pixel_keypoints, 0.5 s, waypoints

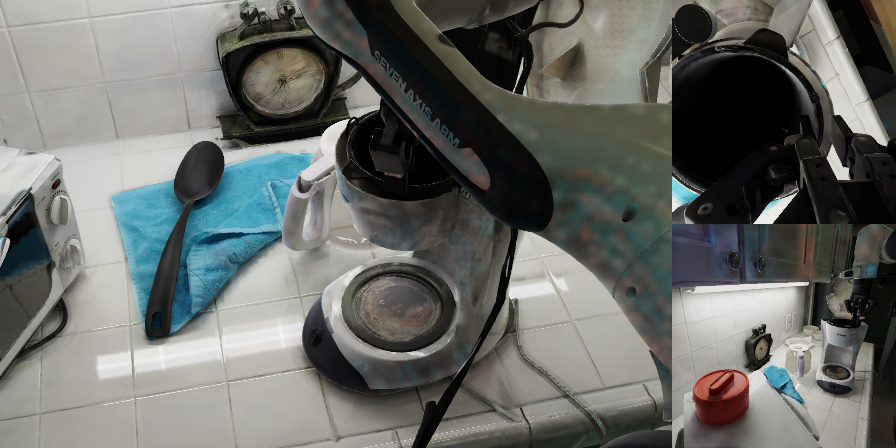R 61 -49 867, 1 72 69, -29 66 -69, 20. Camera 920, 0 -69 -72

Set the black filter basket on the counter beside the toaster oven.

R567290508564427503559447520
